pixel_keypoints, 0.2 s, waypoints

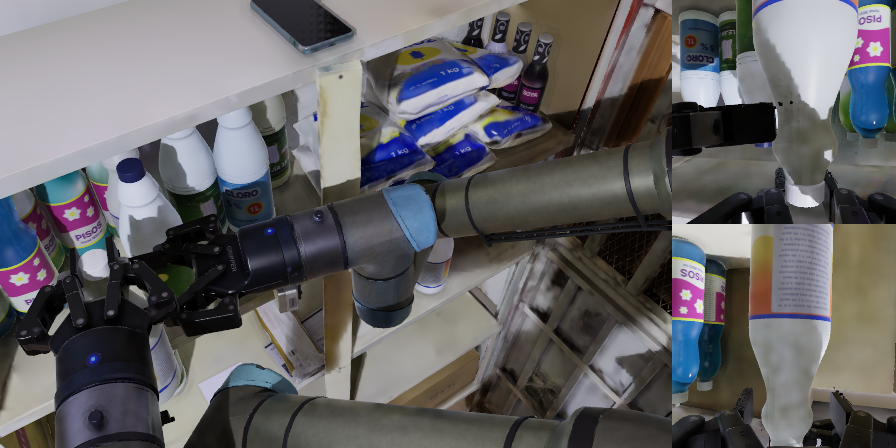R -207 70 618, -96 26 -14, 29 71 -64, 65. L -237 33 579, -35 -66 67, -94 25 -24, 30. Camera 712, 0 -67 -74

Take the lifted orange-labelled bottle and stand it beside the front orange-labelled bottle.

R410557499296556501302657496 L275697504254554511276547498
